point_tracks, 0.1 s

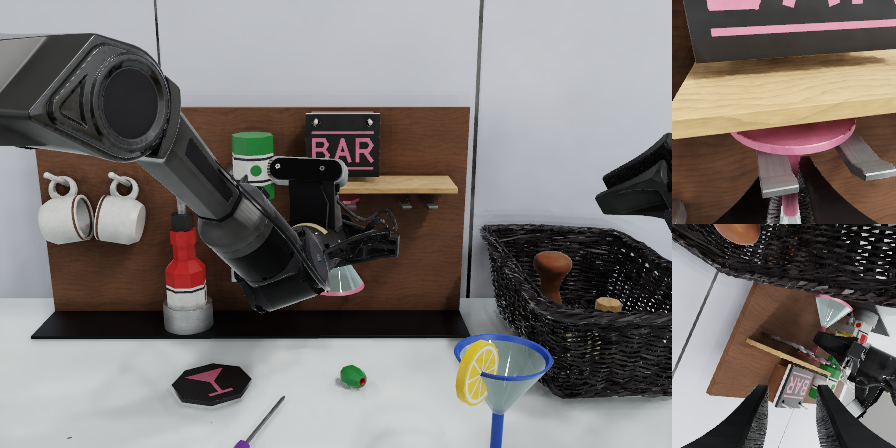R 267 -30 659, -69 22 69, -47 58 -67, 27. L -2 6 803, 19 -15 97, 98 6 -18, 9. Camera 355, 0 -96 -28
0: (753.5, 156.3, 0.577)
1: (619.5, 179.8, 0.675)
2: (609.6, 206.5, 0.643)
10: (311.5, 248.4, 0.687)
11: (346.7, 229.8, 0.801)
12: (322.7, 228.2, 0.806)

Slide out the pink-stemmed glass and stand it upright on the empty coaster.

0: (753.3, 156.5, 0.577)
1: (619.5, 179.7, 0.675)
2: (609.4, 206.8, 0.643)
10: (311.2, 248.6, 0.687)
11: (342.9, 229.6, 0.801)
12: (326.1, 228.5, 0.805)
